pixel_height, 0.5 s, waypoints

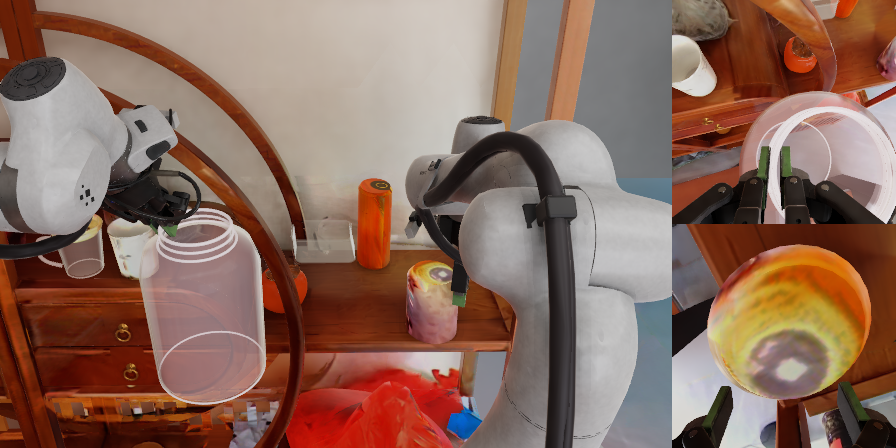R 240 711 1026, 0 100 0, 32 0 95, 86. L -251 467 842, 16 81 56, 98 -5 -21, 8. Camera 802, 0 48 88, 100 0 0

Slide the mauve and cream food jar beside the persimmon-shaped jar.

R445295074501500501499 L166226335500500500492
